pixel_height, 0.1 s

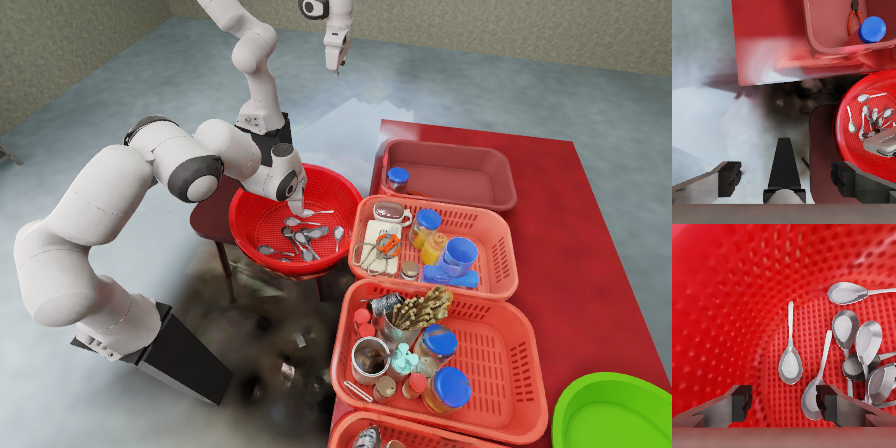R -130 946 854, 12 98 17, 3 17 -98, 54. L 15 613 1203, 0 100 0, -28 0 -96, 78. Camera 926, 0 79 61, 100 0 0

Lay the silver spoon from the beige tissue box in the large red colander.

R297190034489501502501
